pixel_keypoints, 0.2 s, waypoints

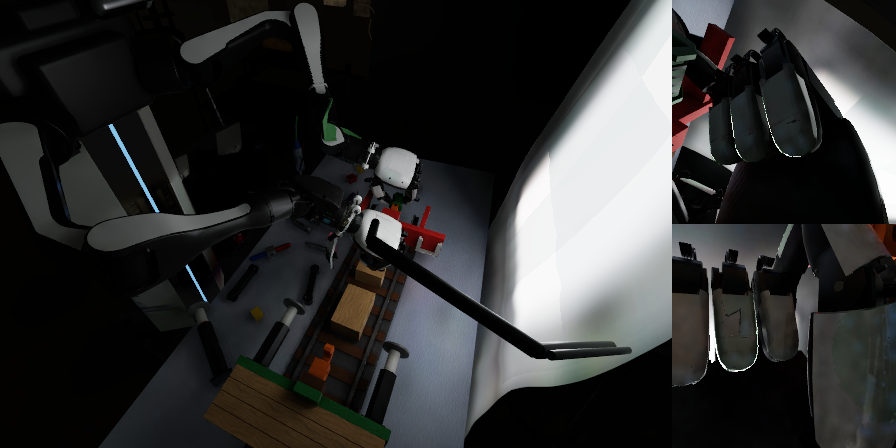R 93 62 719, 29 3 96, -91 -31 29, 0, tips 39 80 63, 39 56 67, 23 74 8, 39 72 -5, 53 72 -17. L 163 -61 827, 14 89 44, 94 2 -35, 27, tips 31 -99 71, 31 -46 74, 20 -74 9, 32 -73 -5, 47 -73 -20. Camera 679, 0 -68 -73

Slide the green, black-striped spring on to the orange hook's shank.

R529545500543541501537539499t500500500i500500500 L556410484561478484553477473t500500500i500500500
